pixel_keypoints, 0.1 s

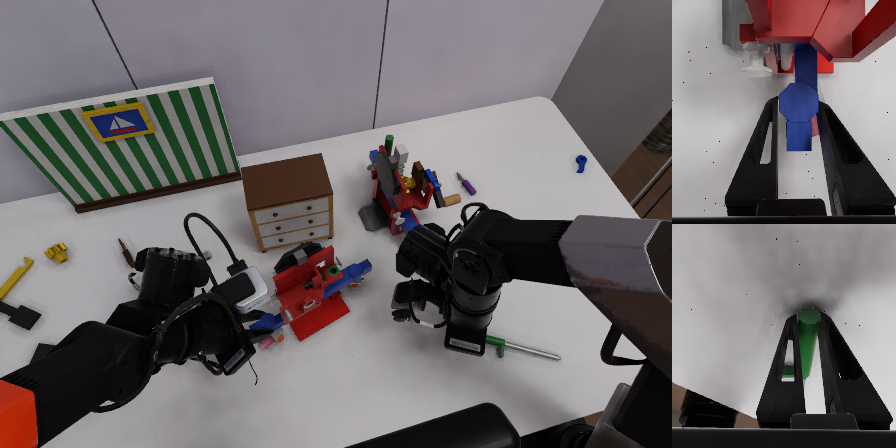R 194 164 663, 16 54 83, 27 -83 49, 12. L -104 144 625, 55 11 83, 53 72 -45, 22. Camera 663, 0 -52 -85

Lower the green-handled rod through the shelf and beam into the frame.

R634615500625670504627651496 L360661500437673495419627504
